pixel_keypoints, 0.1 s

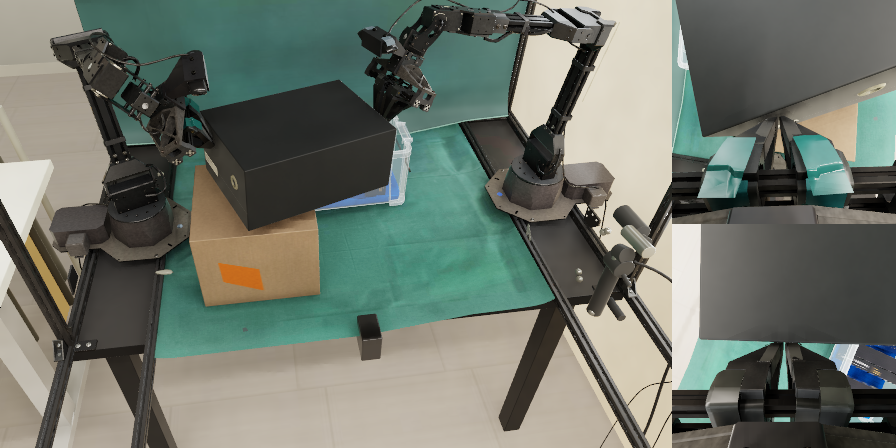R 83 -199 1072, -45 82 34, -54 -56 63, 0. L -228 -147 990, 53 32 79, 23 84 -50, 0. Camera 909, 0 -74 -68

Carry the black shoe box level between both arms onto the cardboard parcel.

R554250493522337486516330486 L307343509362391510361377509
